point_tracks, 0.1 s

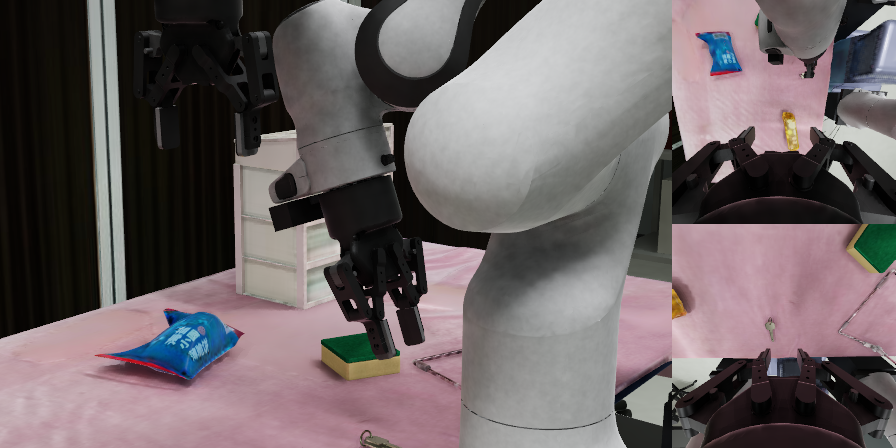R 60 109 1079, 28 96 1, 61 -19 77, 42. L -114 -70 961, 3 97 23, 82 11 -57, 85. Camera 448, 0 -98 -21
0: (363.6, 217.8, 1.078)
1: (378.7, 343.1, 1.055)
2: (414.6, 326.4, 1.103)
10: (198.7, 5.5, 0.933)
11: (252.8, 148.5, 0.931)
12: (163.5, 140.7, 0.991)

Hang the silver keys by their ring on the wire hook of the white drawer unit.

0: (359.4, 224.0, 1.076)
1: (375.3, 349.5, 1.053)
2: (410.3, 332.8, 1.101)
